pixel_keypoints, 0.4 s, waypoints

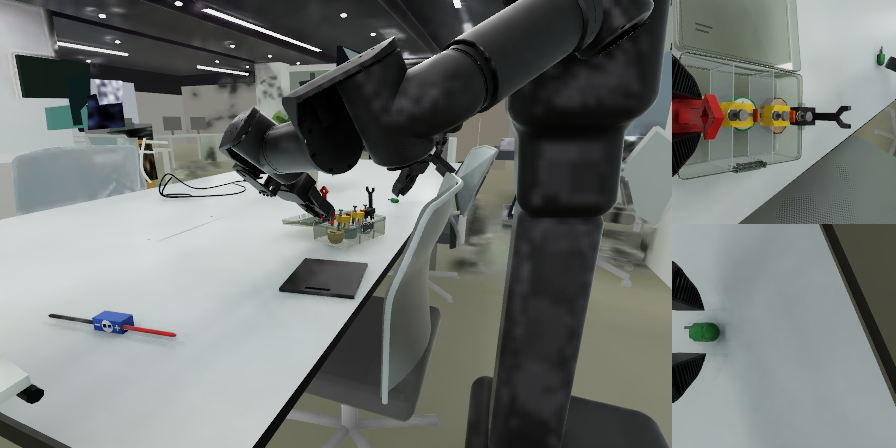R 223 -111 1314, -35 73 58, -71 20 -68, 32. L -27 -25 868, 52 46 72, 74 18 -65, 24. Camera 297, -1 -96 -28

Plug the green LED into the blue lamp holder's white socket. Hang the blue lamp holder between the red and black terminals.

R579411500568451503557455497 L459451505494494509484490500
